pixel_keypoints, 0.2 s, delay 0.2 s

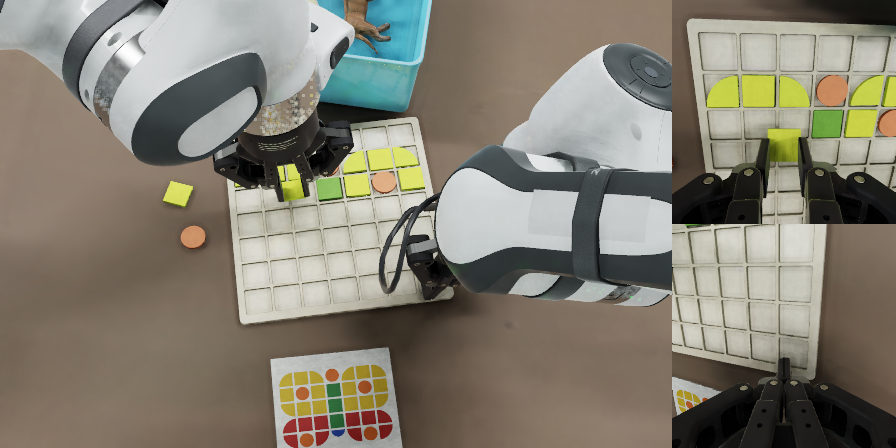R 95 62 914, -36 47 81, 92 5 38, 0. L -45 -38 942, 7 43 90, 99 -17 1, 24. Camera 860, 0 -46 -89

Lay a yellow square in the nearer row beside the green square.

R658530505591611505605611503 L451346508477437506459442506
